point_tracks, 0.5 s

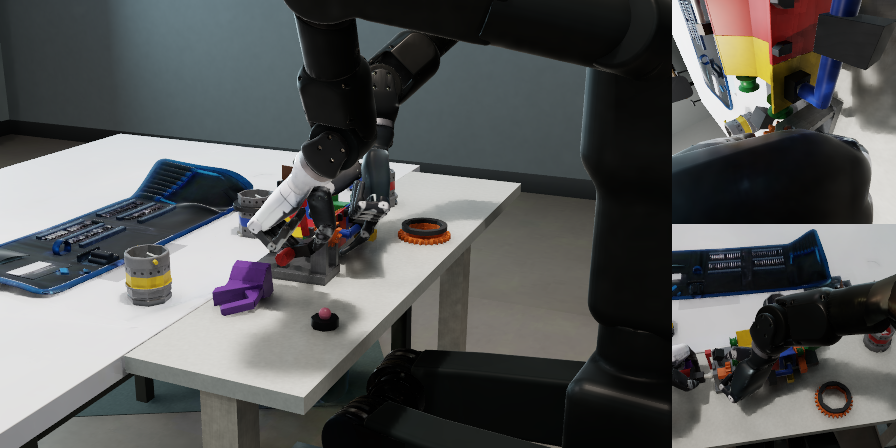R -13 7 1275, -78 63 6, 63 78 1, 63, tips -34 77 169, -36 156 179, -33 94 115, -52 95 113, -70 99 108. L -38 34 1213, 32 75 58, -88 1 47, 17, tips 4 94 163, 5 136 175, 14 99 111, 32 102 111, 50 107 111. Camera 466, 0 -95 -30
0: (391.4, 177.3, 1.268)
1: (309.3, 207.0, 1.275)
2: (345.0, 251.2, 1.275)
3: (-0.034, 0.077, 0.169)
4: (-0.036, 0.156, 0.179)
5: (-0.033, 0.094, 0.115)
6: (-0.052, 0.095, 0.113)
7: (-0.070, 0.099, 0.108)
10: (277.5, 181.3, 1.143)
11: (296.8, 248.5, 1.221)
12: (320.1, 248.6, 1.204)
13: (0.004, 0.094, 0.163)
14: (0.005, 0.136, 0.175)
15: (0.014, 0.099, 0.111)
16: (0.032, 0.102, 0.111)
17: (0.050, 0.107, 0.111)

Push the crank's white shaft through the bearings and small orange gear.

0: (414.2, 142.0, 1.272)
1: (330.9, 168.9, 1.285)
2: (367.2, 216.2, 1.270)
10: (277.5, 181.3, 1.143)
11: (302.1, 248.5, 1.217)
12: (314.6, 248.6, 1.208)
13: (0.004, 0.093, 0.163)
14: (0.005, 0.135, 0.175)
